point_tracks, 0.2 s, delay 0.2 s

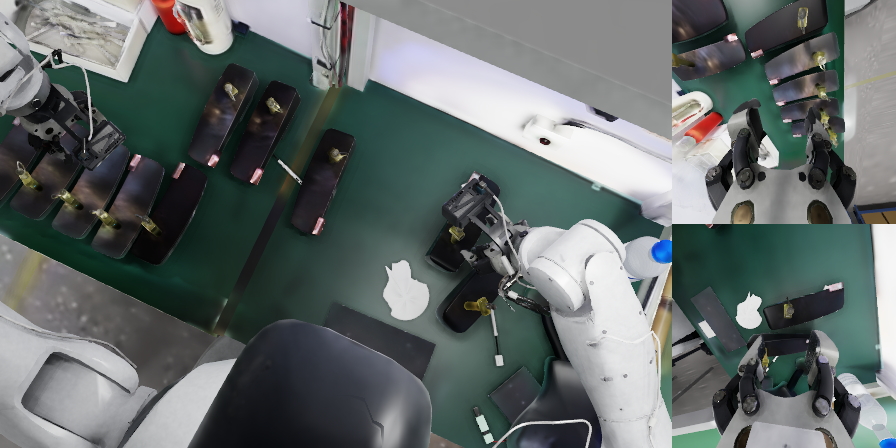R 228 29 1063, -30 -10 95, 74 -65 16, 58. L -388 -127 1033, 18 33 93, -66 74 -13, 57. Camera 1227, 0 -16 -99
0: (522.7, 252.6, 0.949)
1: (462.6, 258.5, 1.057)
2: (497.5, 226.0, 1.070)
10: (38.1, 103.2, 0.922)
11: (66.0, 159.7, 1.028)
12: (101.9, 123.6, 1.038)

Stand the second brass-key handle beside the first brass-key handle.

0: (524.9, 252.7, 0.948)
1: (465.1, 258.5, 1.056)
2: (500.2, 226.1, 1.068)
10: (32.1, 95.7, 0.921)
11: (60.8, 152.6, 1.028)
12: (96.9, 115.7, 1.037)
